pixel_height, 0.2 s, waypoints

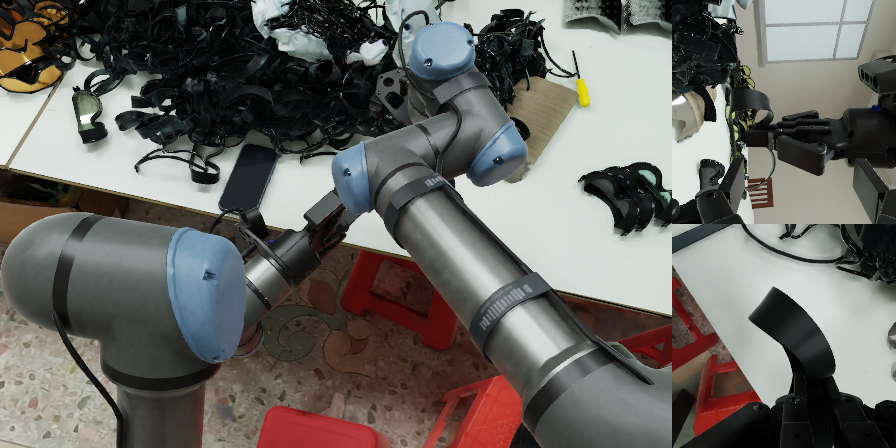R 165 805 553, 11 98 14, 64 -18 75, 13. L 46 771 469, 71 -10 69, -4 -99 -10, 73. Camera 997, 1 88 48, 100 -1 0

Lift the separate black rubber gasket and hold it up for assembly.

R418156217502542496487 L383202213500502494499
